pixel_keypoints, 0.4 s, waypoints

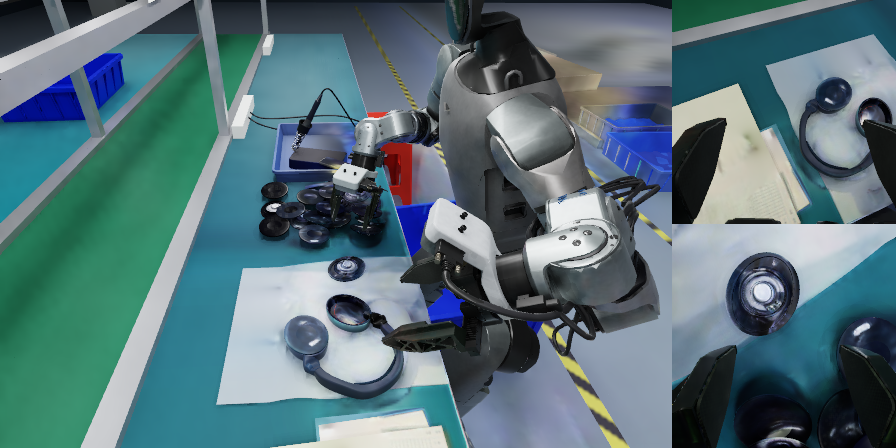R 27 -7 818, -23 95 20, -90 -29 33, 60. L 68 84 422, -77 30 56, 33 -56 76, 82. Camera 555, 1 -81 -58

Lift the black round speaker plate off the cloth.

R522441463533537482497525472
